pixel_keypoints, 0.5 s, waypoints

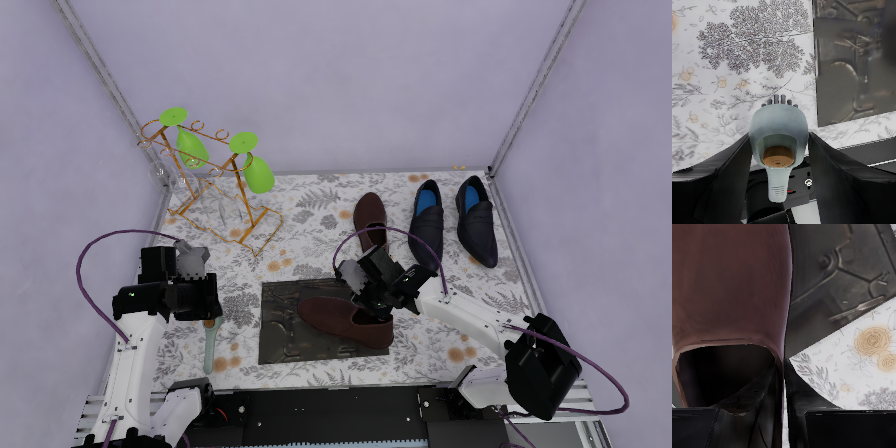R 87 217 906, -38 33 86, 50 -71 50, 5. L -297 203 849, 20 14 97, 98 -7 -20, 43. Camera 973, 0 -56 -83

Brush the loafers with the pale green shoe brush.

R550624461526623479529615472 L345634504380627508373626499
